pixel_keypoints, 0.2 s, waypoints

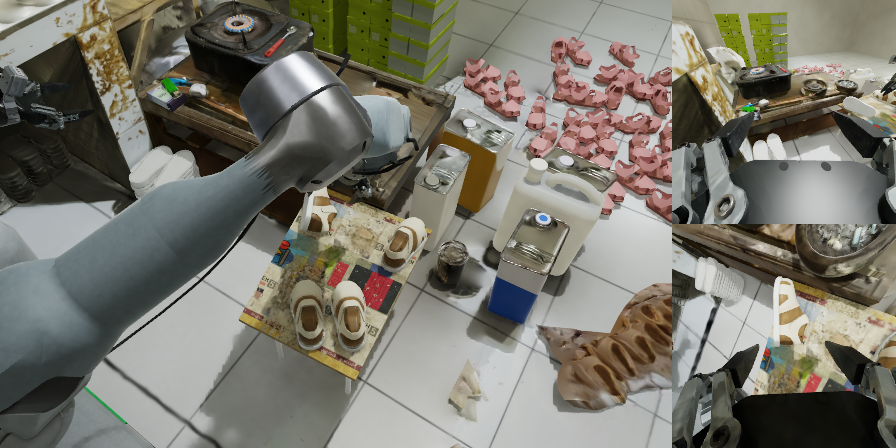R -13 -53 1080, -28 36 89, 96 17 24, 91. L -516 -257 1042, 72 -31 61, 65 60 -46, 101. Camera 927, 0 -63 -78

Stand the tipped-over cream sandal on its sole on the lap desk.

R510421504466452503519468504
